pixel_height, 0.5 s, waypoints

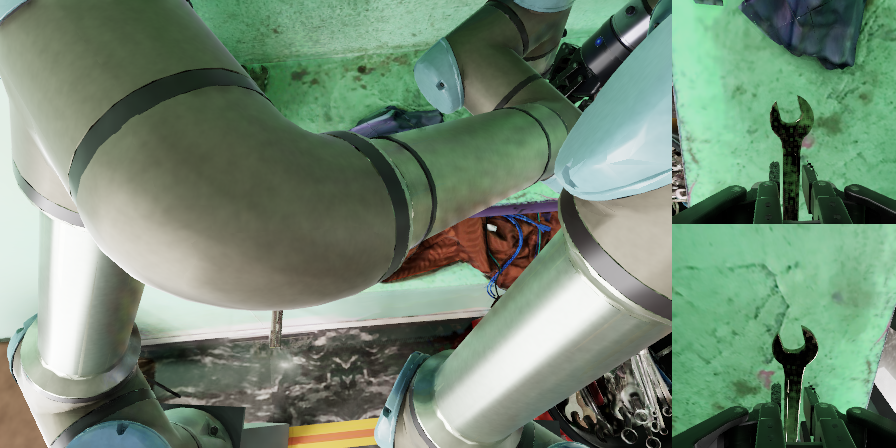R 335 659 471, -34 94 -3, 9 0 -100, 21. L 280 668 465, 21 97 12, -12 -9 99, 21. Camera 759, -1 93 38, 100 1 0

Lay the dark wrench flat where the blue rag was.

R544110099500500500479 L509116091500500500529
